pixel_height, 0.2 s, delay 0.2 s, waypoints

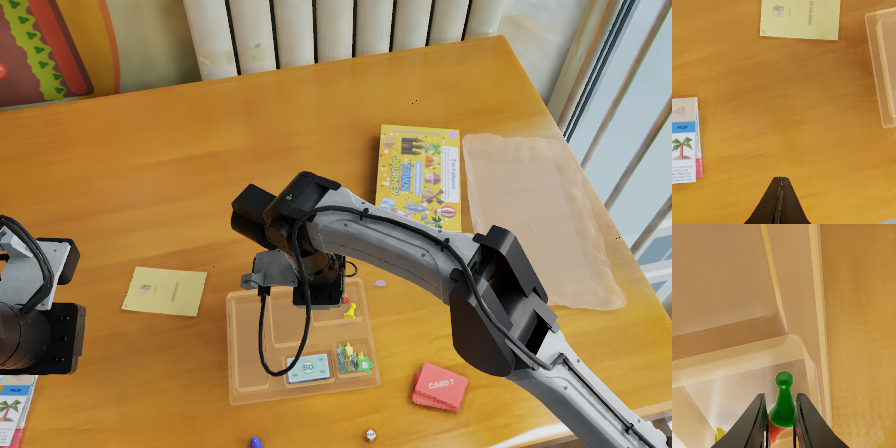R -11 809 426, 16 98 12, 3 -13 99, 15. L -294 614 264, 1 93 36, 100 0 -3, 0. Camera 835, 0 83 56, 100 0 0

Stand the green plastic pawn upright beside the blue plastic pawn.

R329294022501501501499 L062341221500500500500
